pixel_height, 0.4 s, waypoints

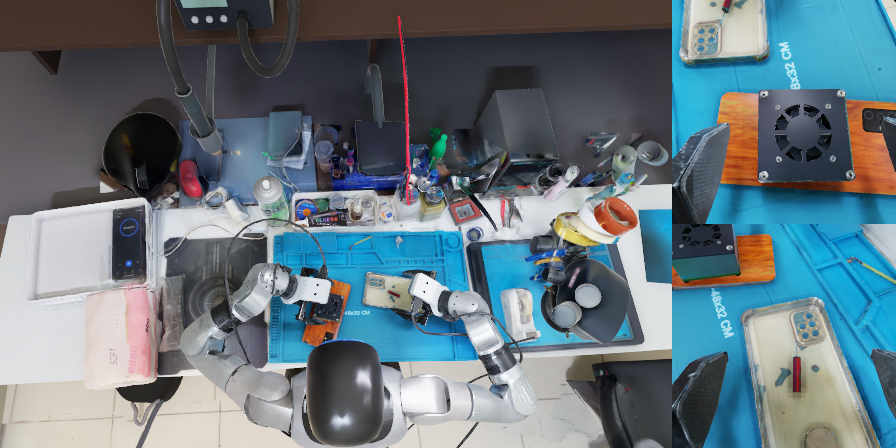R 152 1001 205, -75 58 32, 38 -1 92, 82. L -17 1001 179, 70 69 -17, -23 -2 -97, 82. Camera 1068, 0 94 35, 100 -1 0

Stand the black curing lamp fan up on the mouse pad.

R400292066 L326306035501497500500
